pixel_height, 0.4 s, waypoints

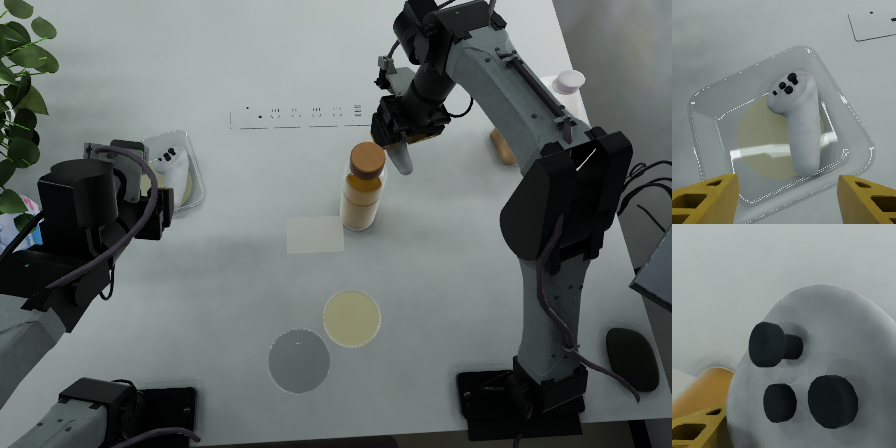R 123 621 382, -20 98 -5, 92 20 33, 48. L -283 577 259, -8 67 74, 99 16 -3, 50. Camera 719, 2 94 34, 100 -3 0

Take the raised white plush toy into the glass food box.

R312111143504555537456 L151210176524544524501
